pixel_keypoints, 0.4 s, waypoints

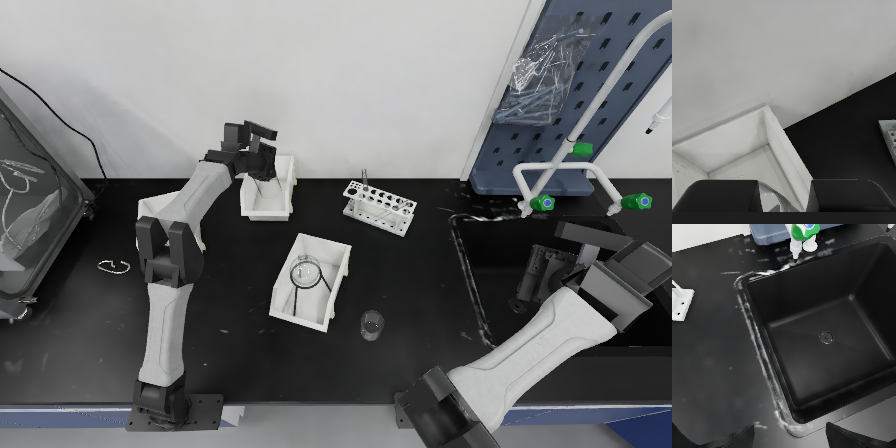R 393 136 612, 24 -8 97, 94 26 -22, 62. L -195 -150 965, 39 -19 90, 87 40 -30, 6. Camera 812, 0 -62 -78

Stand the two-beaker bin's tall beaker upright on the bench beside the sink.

R729637500680595499722614501 L407415389439413399434409397
